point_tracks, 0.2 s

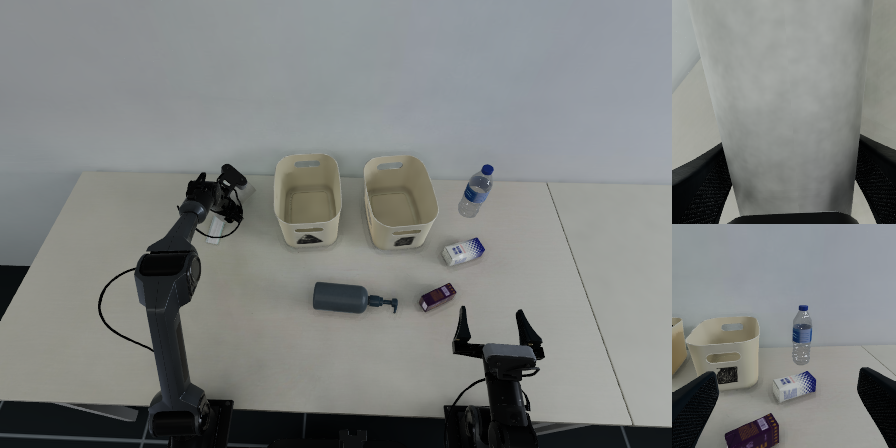R 313 184 749, 8 -81 57, 100 5 -7, 105. L -329 -56 1099, -9 10 99, 76 65 0, 77. Camera 952, -1 -56 -83
0: (502.2, 378.3, 0.680)
1: (460.0, 313.4, 0.753)
2: (523.7, 317.5, 0.745)
10: (214.8, 198.1, 0.980)
11: (236.7, 215.7, 1.099)
12: (211.8, 194.4, 1.099)

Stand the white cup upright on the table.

10: (203.0, 190.0, 0.968)
11: (221.2, 193.4, 1.091)
12: (204.5, 182.7, 1.082)
